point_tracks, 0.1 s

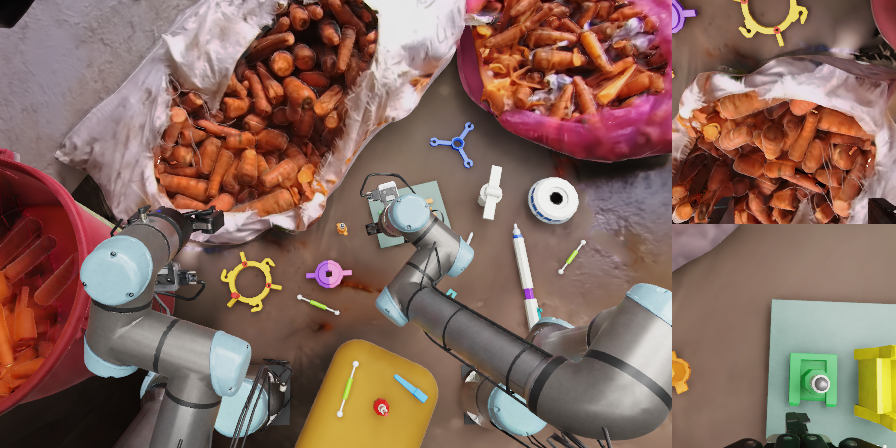R 132 7 1229, -4 10 99, 96 -26 6, 0. L -271 -24 871, -1 -28 96, -100 1 0, 88. Camera 1265, 0 -24 -97
0: (394.2, 221.8, 1.110)
1: (383.2, 227.7, 1.228)
2: (390.6, 225.7, 1.230)
10: (167.1, 229.9, 0.756)
11: (159.8, 211.5, 0.871)
12: (218.3, 210.8, 0.871)

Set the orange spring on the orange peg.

0: (356.4, 212.8, 1.099)
1: (344.2, 229.6, 1.213)
2: (363.1, 217.5, 1.220)
